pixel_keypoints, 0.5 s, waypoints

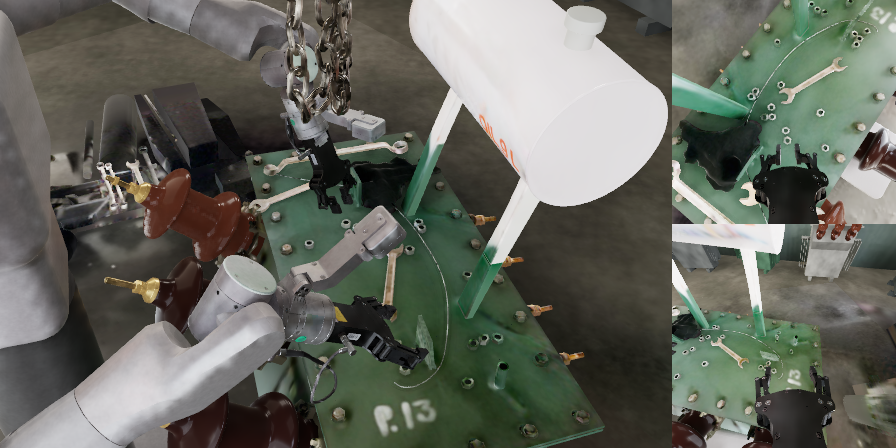R 80 135 840, 73 21 65, 44 58 -68, 70. L 8 -41 1205, 34 85 41, -60 53 -60, 26. Camera 812, 0 -75 -66

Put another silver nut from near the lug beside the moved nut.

L486401512501500510517477513
